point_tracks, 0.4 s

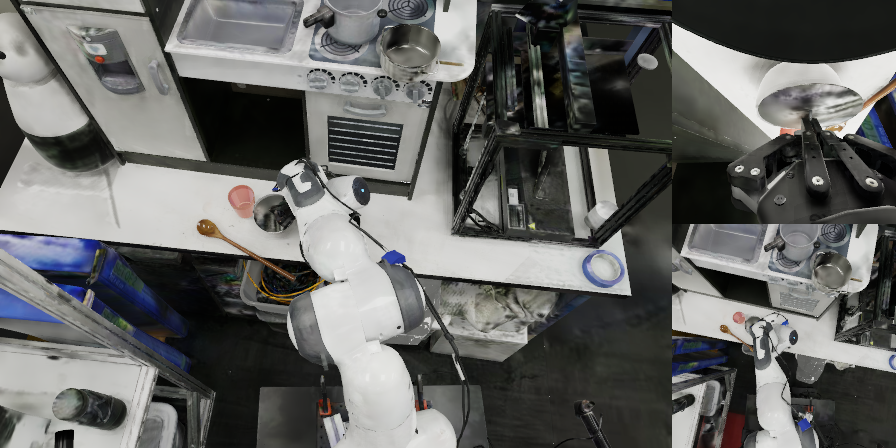R -168 -39 1392, -66 11 74, -35 83 -43, 5. Camera 1296, 0 -46 -89
0: (302.0, 204.2, 1.303)
1: (277.5, 206.5, 1.397)
2: (273.9, 213.6, 1.387)

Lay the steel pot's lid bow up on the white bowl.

0: (300.6, 202.4, 1.311)
1: (275.8, 204.7, 1.404)
2: (272.8, 210.5, 1.395)
